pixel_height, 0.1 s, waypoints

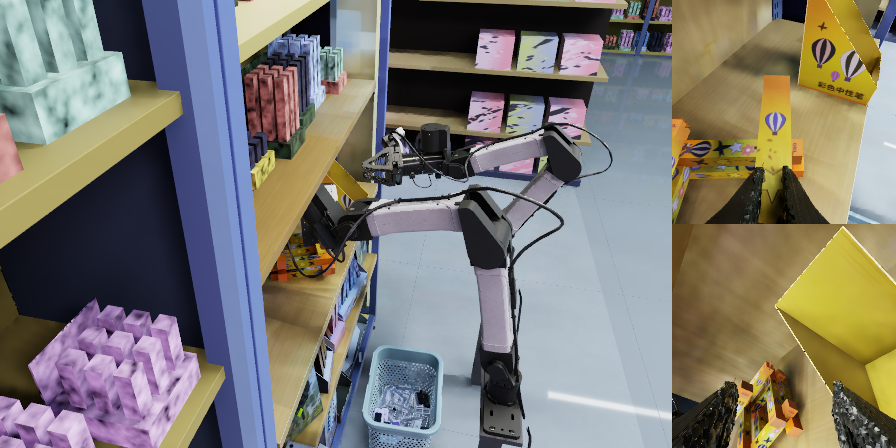R 81 632 1283, -99 10 -4, 6 81 58, 56. L -40 666 1071, -16 42 89, 98 0 18, 12. Camera 783, 0 53 85, 100 0 0

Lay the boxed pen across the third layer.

R367171146503500499501 L321229101496500497488
